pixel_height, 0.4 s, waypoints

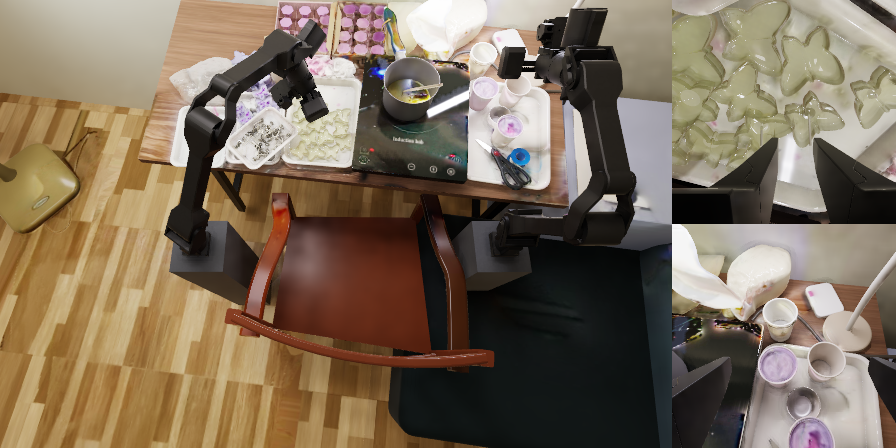R 430 705 620, 2 65 76, 100 -1 -2, 86. L -71 918 665, 21 97 11, -38 -3 93, 21. Camera 993, -1 95 32, 100 1 0

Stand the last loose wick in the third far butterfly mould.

R533058288500500500500 L281130085495522509498
